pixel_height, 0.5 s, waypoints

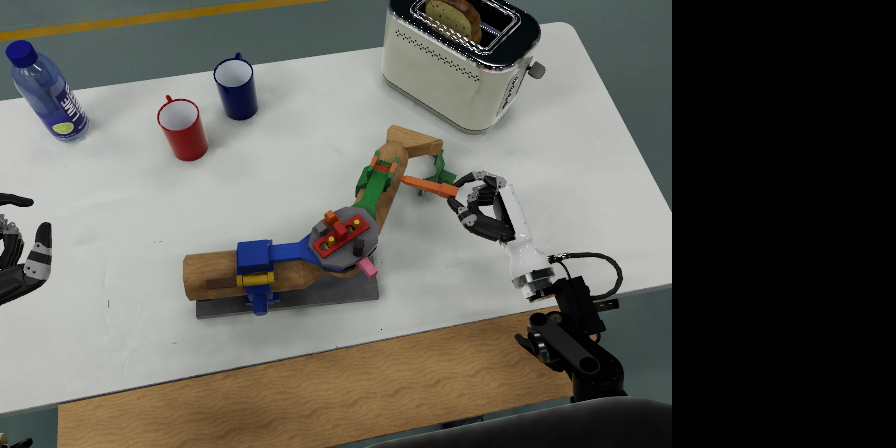R 171 719 430, -83 -49 27, 36 -11 93, 15, tips -58 128 174, -66 168 193, -64 126 142, -82 132 131, -102 138 120. L -302 503 273, 79 -26 56, -62 -36 70, 22, tips 20 126 183, 21 185 193, 28 136 142, 50 141 136, 71 145 129. Camera 867, 0 89 46, 100 0 0

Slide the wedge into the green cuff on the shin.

R450187147499500502485t500500500i500500500 L036216364500500500506t500500500i500499500m500500500r500500500
